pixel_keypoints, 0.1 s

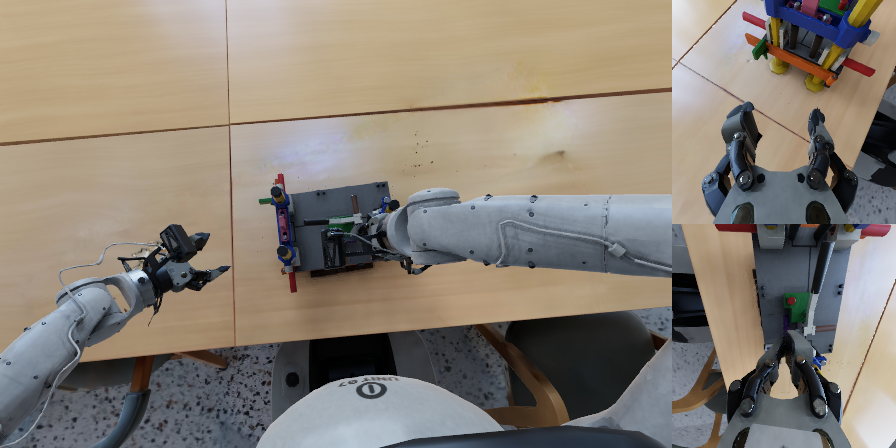R 52 30 722, -39 11 92, -11 -99 7, 0. L -265 66 770, 66 -35 66, 60 78 -19, 69. Camera 909, 0 -21 -98

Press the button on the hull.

R536511510510523511508510510 L328581500393571499369519501
